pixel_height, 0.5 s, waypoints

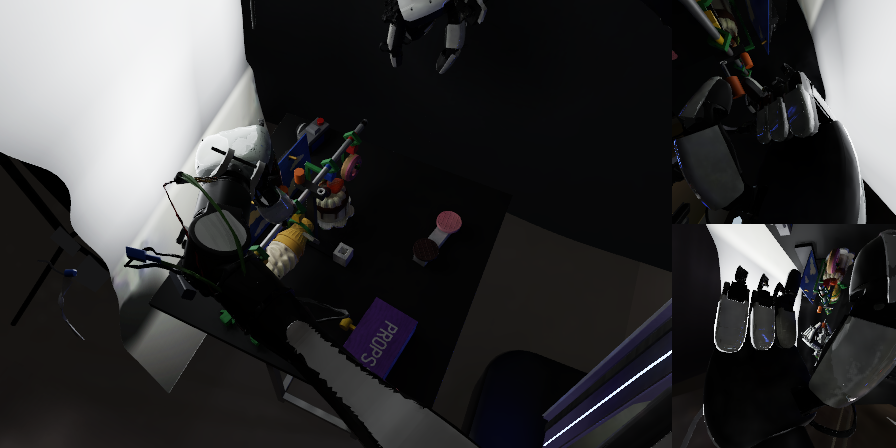R 146 630 735, -11 82 -56, 98 1 -18, 58, tips 34 113 73, 37 30 79, 22 74 7, 37 72 -7, 50 71 -23. L -73 602 431, 59 76 27, -33 -8 94, 13, tips 25 -90 76, 25 -49 77, 19 -76 9, 34 -74 0, 49 -77 -18. Camera 832, 0 84 54, 100 0 0

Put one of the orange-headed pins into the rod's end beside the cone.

R419061202500500500505i500501500 L247233230501464500487t500500500l500500500
